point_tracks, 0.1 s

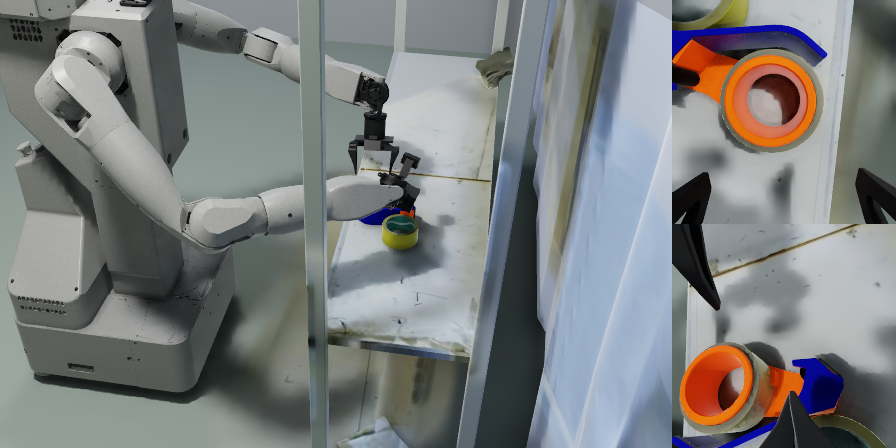R 169 -75 2182, 19 3 98, 90 40 -19, 0. L 100 -146 2270, -3 95 30, -99 -6 8, 89. Base. Camera 1372, 0 -79 -61
0: (394.9, 192.4, 2.064)
1: (397.2, 193.8, 2.183)
2: (404.1, 196.9, 2.180)
10: (375.0, 126.7, 2.235)
11: (352.9, 169.3, 2.275)
12: (393.0, 171.5, 2.266)
base: (0.000, 0.000, 0.000)

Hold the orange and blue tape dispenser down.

0: (394.9, 192.3, 2.064)
1: (397.1, 193.9, 2.183)
2: (404.1, 196.9, 2.180)
10: (375.0, 126.7, 2.235)
11: (353.0, 169.3, 2.275)
12: (393.0, 171.5, 2.266)
base: (0.010, 0.000, 0.000)
